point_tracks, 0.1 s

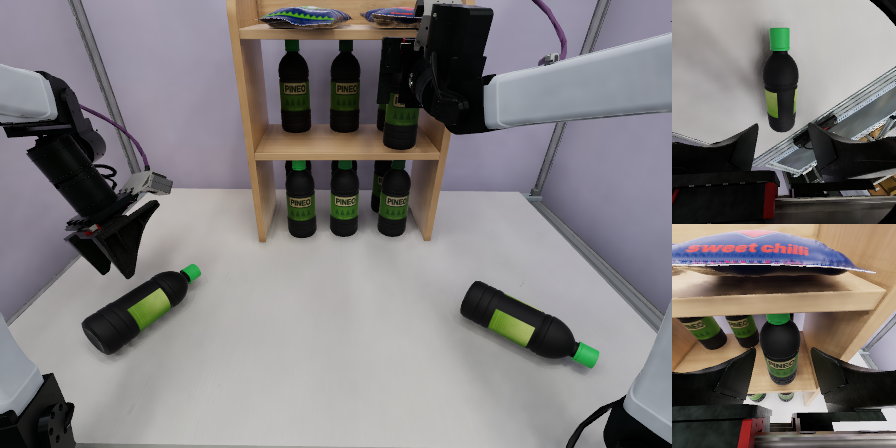R 138 -254 618, -1 -59 81, 100 2 2, 87. L -345 66 534, 34 80 49, 83 -2 -56, 79. Camera 459, 1 -84 -54
0: (426.0, 106.0, 0.522)
1: (382.5, 84.9, 0.617)
2: (440.4, 86.4, 0.619)
10: (62.1, 202.5, 0.476)
11: (133.4, 267.4, 0.507)
12: (104.1, 264.1, 0.562)

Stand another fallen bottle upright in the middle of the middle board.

0: (426.7, 127.8, 0.515)
1: (382.7, 110.8, 0.619)
2: (441.3, 109.4, 0.617)
10: (54.8, 202.1, 0.474)
11: (126.7, 267.2, 0.500)
12: (98.9, 265.6, 0.557)
